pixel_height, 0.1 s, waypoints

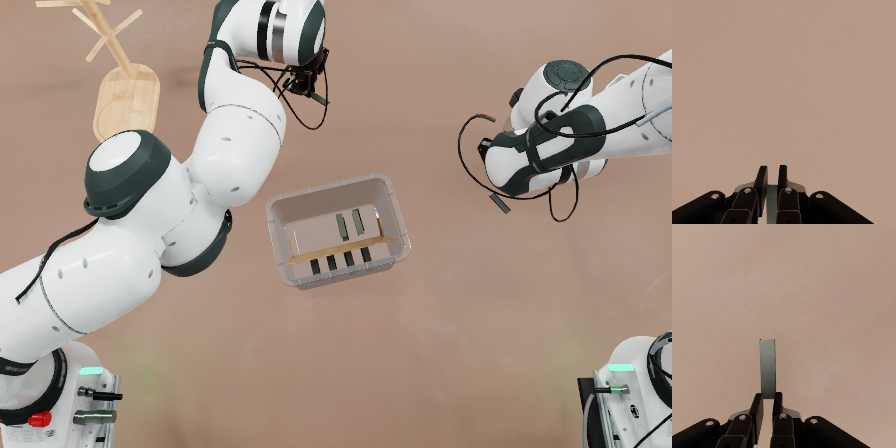R 325 1023 496, -1 100 0, 83 1 -56, 13. L -76 1023 713, 0 100 0, 59 0 80, 13. Camera 1037, -1 93 36, 100 1 0

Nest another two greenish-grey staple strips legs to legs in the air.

R501170048500500500487 L307083045496506491487
